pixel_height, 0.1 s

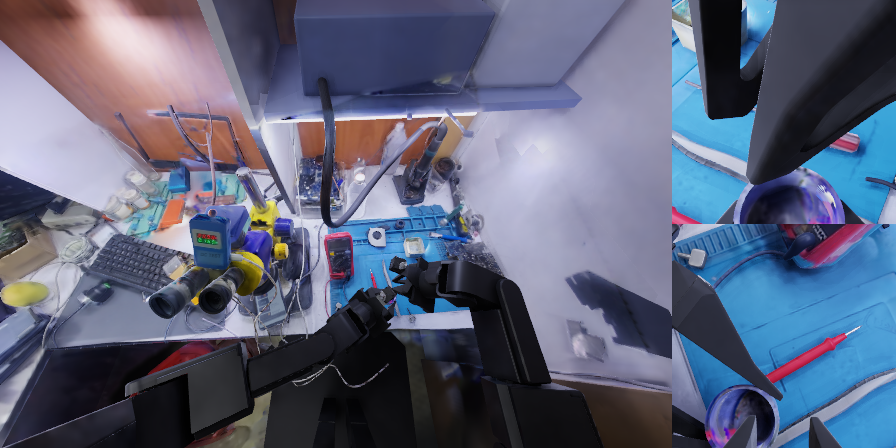R 147 538 137, -52 83 18, 34 1 94, 21. L 133 585 118, 71 50 50, 58 -1 -81, 36. Base. Camera 654, 0 86 51, 100 0 0

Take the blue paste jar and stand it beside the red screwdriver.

R396286117500500500501 L387297071500500500494 B500500500
